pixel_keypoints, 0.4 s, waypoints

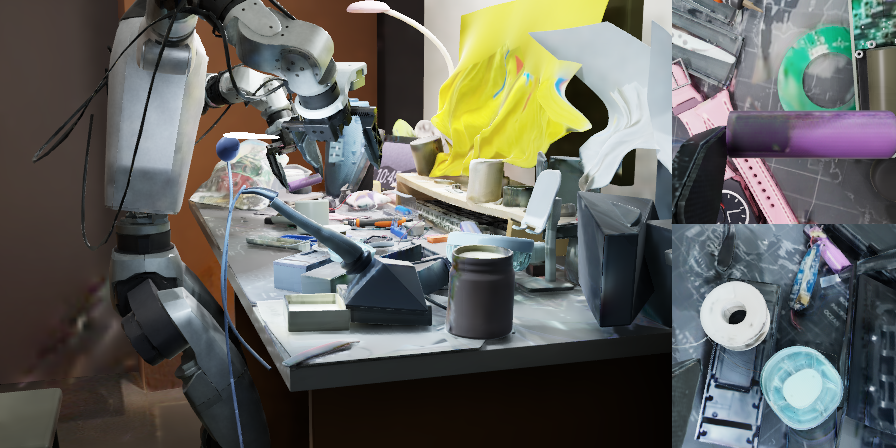R 12 -81 1046, 28 65 71, 90 8 -43, 81. L -61 -82 1514, 36 93 -12, -88 30 -37, 64. Camera 273, -1 -98 -18

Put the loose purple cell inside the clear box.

R481298500473402501547408499 L458365513499435517507426521
